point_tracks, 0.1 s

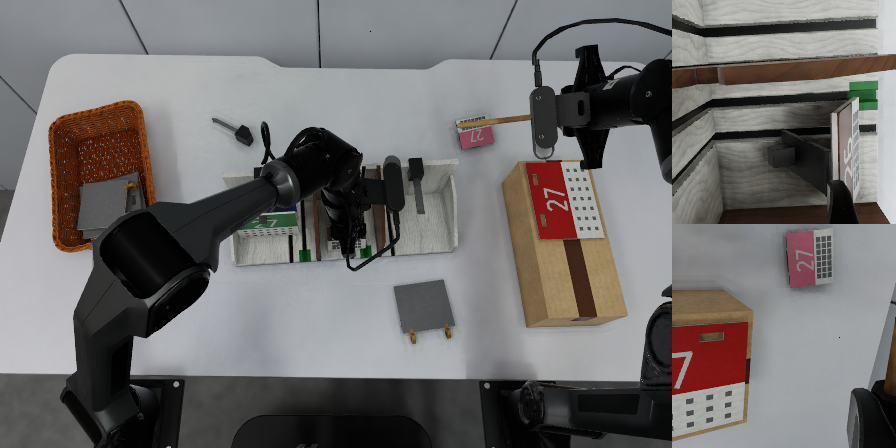R 329 -162 702, -6 -14 99, -12 -98 -15, 16. L 28 -2 809, 17 34 92, 6 93 -36, 44. Camera 877, 1 -37 -93
0: (611.6, 104.8, 0.584)
1: (560.7, 126.0, 0.705)
2: (559.5, 101.1, 0.700)
10: (341.4, 194.1, 0.698)
11: (353.8, 240.5, 0.798)
12: (351.2, 205.2, 0.821)

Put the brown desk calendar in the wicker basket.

0: (611.4, 104.7, 0.584)
1: (560.3, 120.4, 0.704)
2: (559.7, 106.6, 0.701)
10: (350.1, 196.3, 0.706)
11: (361.5, 240.8, 0.807)
12: (358.1, 205.1, 0.829)
